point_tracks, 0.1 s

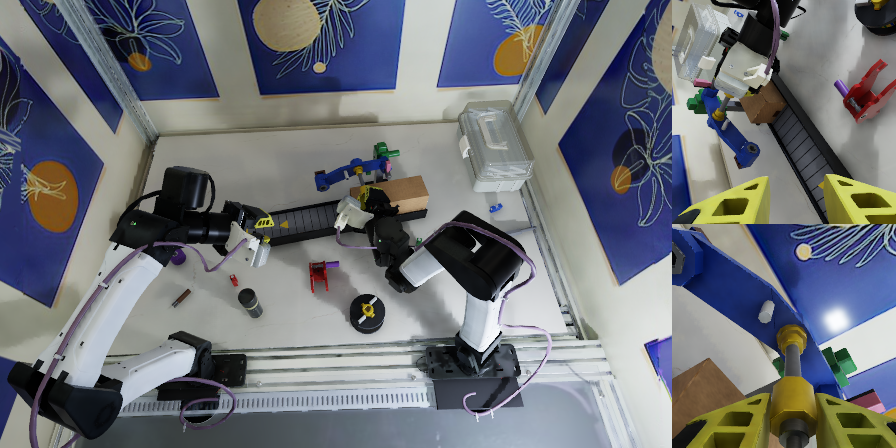R 75 -78 962, -21 -82 54, 48 -56 -67, 20. L -137 13 777, 72 5 69, -31 92 25, 25. Camera 941, -3 -53 -85
0: (379.7, 232.9, 0.898)
1: (362.3, 197.2, 0.975)
2: (371.0, 187.2, 0.949)
10: (209.5, 228.0, 0.695)
11: (263.7, 241.1, 0.783)
12: (269.7, 220.3, 0.772)

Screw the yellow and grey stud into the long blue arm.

0: (379.0, 232.9, 0.900)
1: (361.9, 195.6, 0.972)
2: (369.8, 189.2, 0.957)
10: (209.5, 228.0, 0.695)
11: (263.7, 241.1, 0.783)
12: (269.7, 220.6, 0.772)
